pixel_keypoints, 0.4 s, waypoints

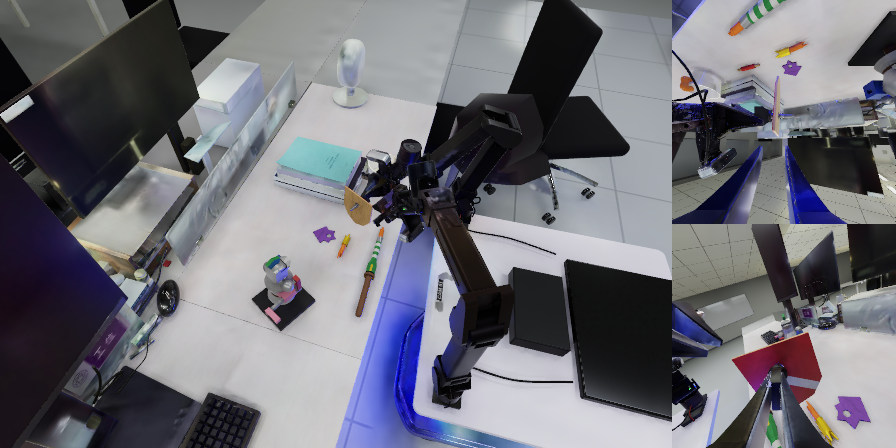R 88 -82 1098, -71 52 -47, -68 -31 67, 10. L 116 -52 1002, -50 0 86, -72 55 -42, 25. Camera 1023, 0 -62 -79

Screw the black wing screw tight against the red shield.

R557429500533458503528455497 L575467496538479495551463498
